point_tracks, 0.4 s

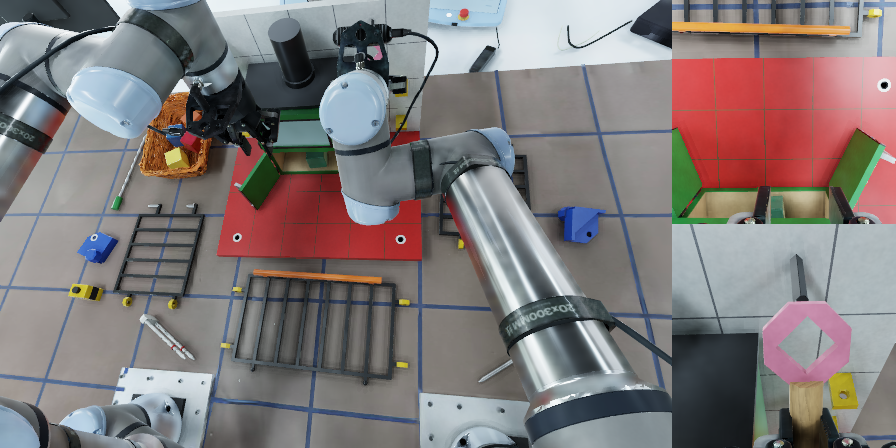R 68 -272 686, 16 -46 87, 98 1 -18, 18. L -145 -141 665, 16 38 91, -98 0 18, 38. Camera 895, -16 -38 -91
0: (365.9, 90.2, 0.581)
1: (361.5, 82.5, 0.689)
2: (381.4, 81.2, 0.682)
10: (230.2, 103.6, 0.556)
11: (243.2, 148.5, 0.670)
12: (273.0, 147.4, 0.660)

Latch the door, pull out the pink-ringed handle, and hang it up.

0: (366.1, 72.5, 0.600)
1: (366.9, 66.0, 0.705)
2: (377.1, 65.3, 0.702)
10: (230.1, 103.4, 0.556)
11: (243.3, 148.3, 0.670)
12: (272.9, 147.2, 0.660)
